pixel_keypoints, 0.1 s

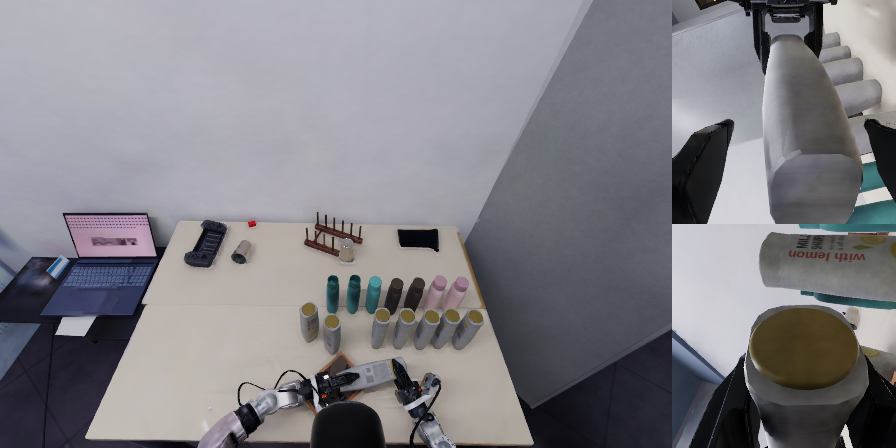R 155 382 861, -46 -80 39, -11 48 87, 36. L 44 405 836, 96 -16 22, -12 47 87, 75. Camera 1009, 2 -69 -72

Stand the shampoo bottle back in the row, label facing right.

R581775499558707510555709488 L459752490502734494507732485
